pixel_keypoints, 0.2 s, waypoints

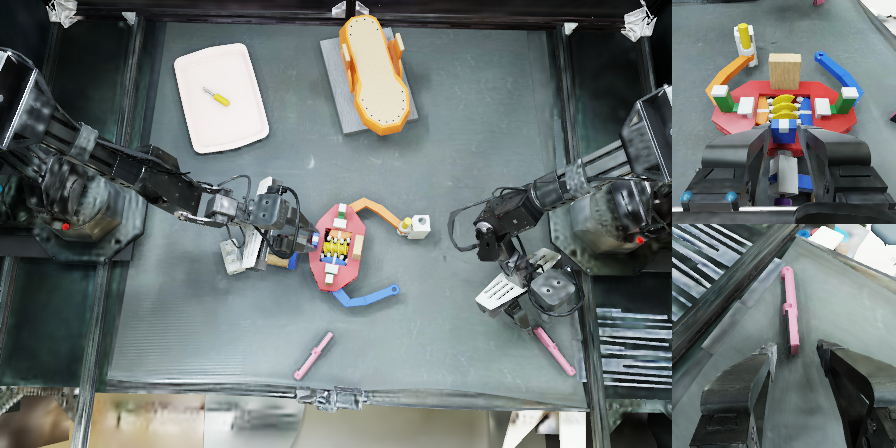R 344 170 896, 48 80 35, -82 56 -15, 31. L -42 26 900, 85 28 45, -16 95 -28, 21. Camera 937, 1 -28 -96

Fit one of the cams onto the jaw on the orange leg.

R677574505715639506690668505 L412494501475532503477515497
